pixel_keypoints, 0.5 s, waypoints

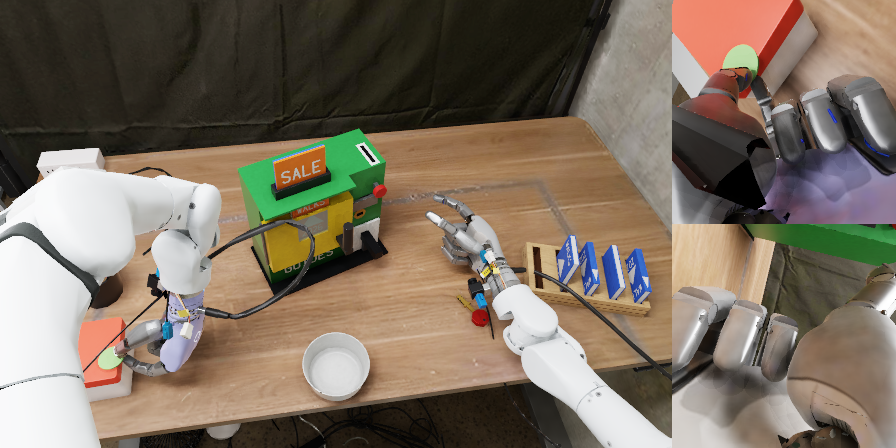R 188 -20 1000, -93 -33 17, -28 30 -91, 95, tips -76 -106 229, -77 -221 229, -30 -142 132, -9 -145 129, 10 -152 121. L -360 226 842, -93 17 32, 35 61 71, 1, tips -48 167 209, -49 176 211, -24 157 120, -4 160 116, 15 165 107. Camera 876, 0 -64 -77

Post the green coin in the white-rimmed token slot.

L349690501293702499287696503t500499500i500500500
